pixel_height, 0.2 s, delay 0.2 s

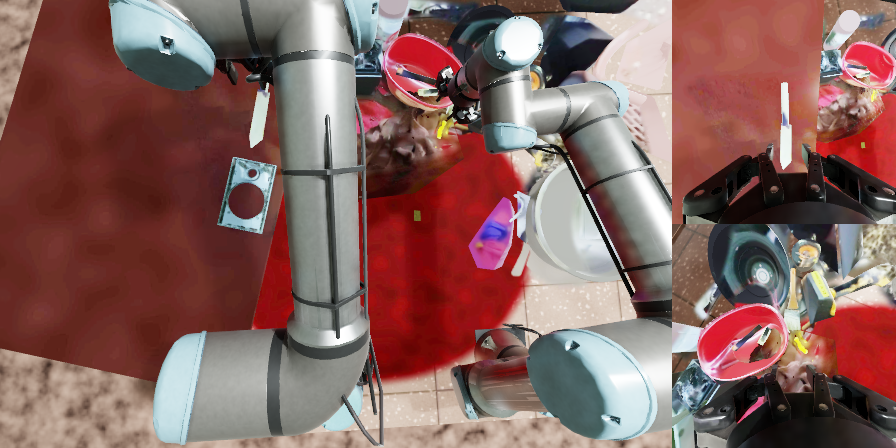R 297 712 350, 7 99 16, 55 10 -83, 49. L -153 505 298, -1 100 -1, 99 1 -16, 50. Camera 896, 1 100 6, 100 -1 0

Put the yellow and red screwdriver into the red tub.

R445124102491446496501
